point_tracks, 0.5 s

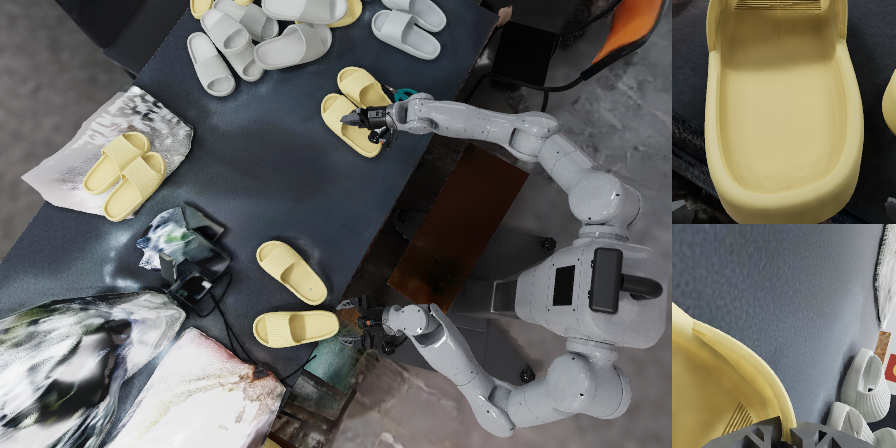R 23 -331 1373, -88 -4 47, -46 -13 -88, 4. L 16 293 1288, -81 16 56, -7 -98 19, 79. Camera 1355, 0 -20 -98
0: (378.7, 116.1, 1.317)
1: (345.0, 120.4, 1.384)
2: (341.7, 117.8, 1.363)
10: (376.4, 321.5, 1.221)
11: (340.3, 306.1, 1.298)
12: (342.6, 340.2, 1.279)

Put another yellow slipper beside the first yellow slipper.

0: (378.7, 116.2, 1.320)
1: (346.9, 122.3, 1.399)
2: (339.6, 116.8, 1.353)
10: (363.0, 322.1, 1.237)
11: (328.6, 314.0, 1.310)
12: (330.0, 334.1, 1.299)
